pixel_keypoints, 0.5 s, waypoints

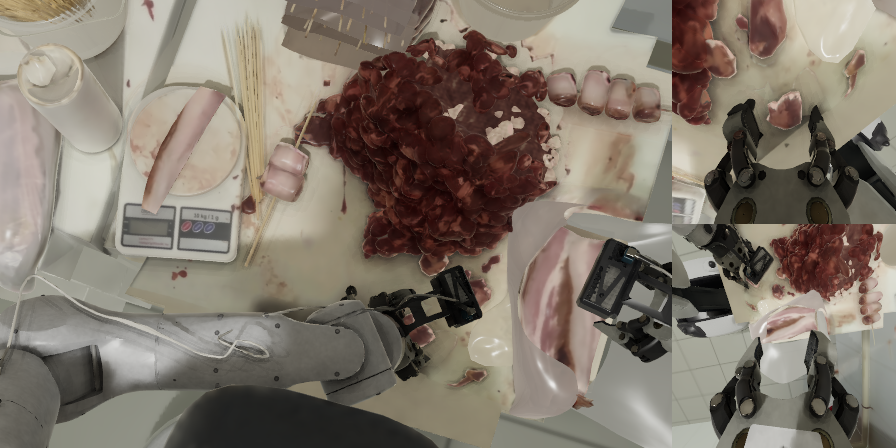R 295 80 968, -44 -8 89, 46 -88 15, 61. L 97 142 1202, 34 1 94, 39 91 -15, 68. Camera 1222, 0 -17 -99

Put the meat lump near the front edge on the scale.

R862641500760667500793559500 L547675503587708502560612503
